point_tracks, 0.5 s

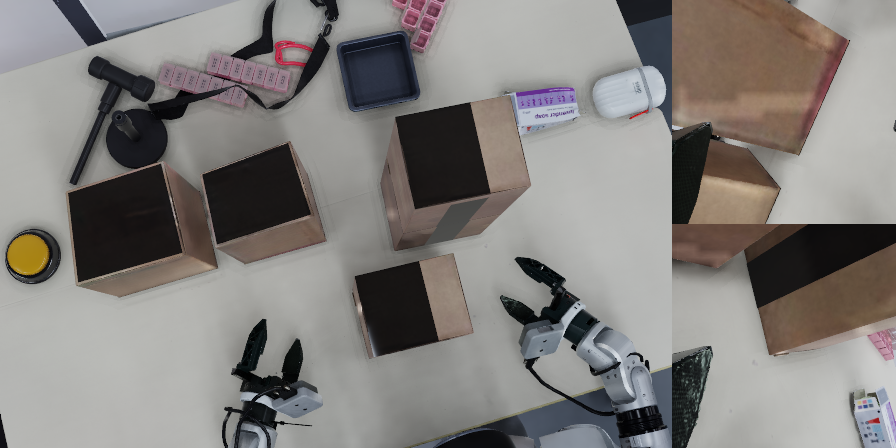R 263 86 1461, -74 -54 40, 13 -70 -70, 82. L -82 164 1447, 24 -91 34, 53 42 74, 82. Camera 1547, 0 -15 -99
0: (582.9, 329.8, 1.412)
1: (505.9, 304.5, 1.496)
2: (523.5, 259.0, 1.425)
10: (257.6, 417.1, 1.406)
11: (298.9, 348.2, 1.484)
12: (259.2, 324.9, 1.409)

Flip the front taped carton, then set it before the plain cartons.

0: (579.2, 339.8, 1.423)
1: (502.2, 303.4, 1.495)
2: (515.1, 281.0, 1.401)
10: (267.3, 420.7, 1.413)
11: (309.1, 348.0, 1.481)
12: (289.7, 336.2, 1.386)
